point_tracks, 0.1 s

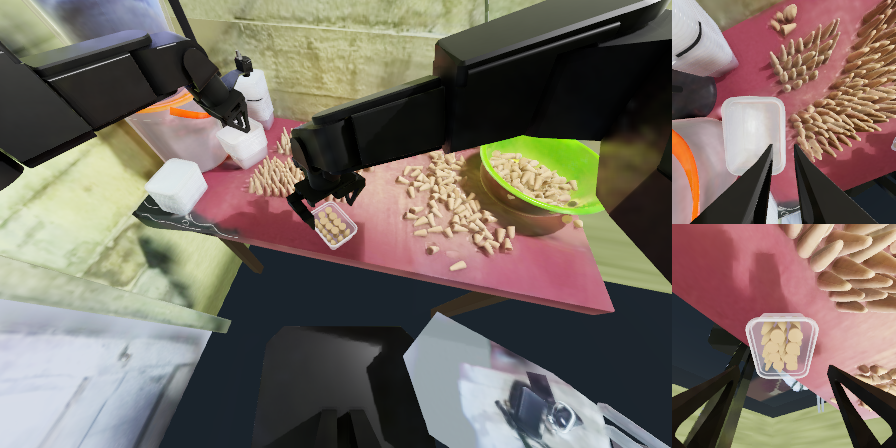R -11 -25 465, 11 62 78, 79 -52 31, 99. L -231 -242 528, 18 27 95, 80 52 -30, 23. Base. Camera 465, 0 -51 -86
0: (322.3, 167.0, 0.372)
1: (308.1, 227.1, 0.447)
2: (352.0, 199.3, 0.484)
10: (205.5, 83.0, 0.414)
11: (248.4, 129.6, 0.521)
12: (236.8, 122.9, 0.534)
base: (0.000, 0.000, 0.000)

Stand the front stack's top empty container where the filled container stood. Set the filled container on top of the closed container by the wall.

0: (322.6, 170.5, 0.379)
1: (309.1, 229.3, 0.454)
2: (352.4, 201.6, 0.490)
10: (205.6, 83.1, 0.416)
11: (248.4, 129.5, 0.523)
12: (236.4, 122.7, 0.536)
